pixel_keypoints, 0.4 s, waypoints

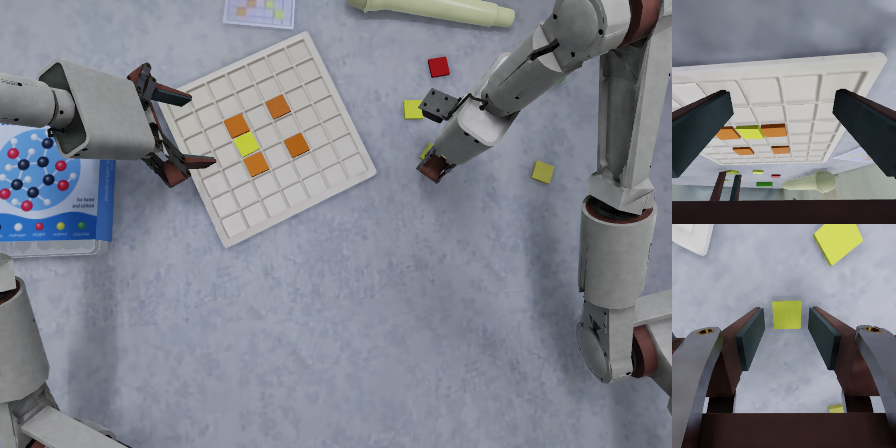R 132 -92 591, -7 11 99, 58 -81 13, 40. L -178 -120 587, 39 -7 92, -37 -93 8, 78. Camera 587, 6 -11 -99

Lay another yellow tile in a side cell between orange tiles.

R632351508592413509608379504 L289346503351314503377416503
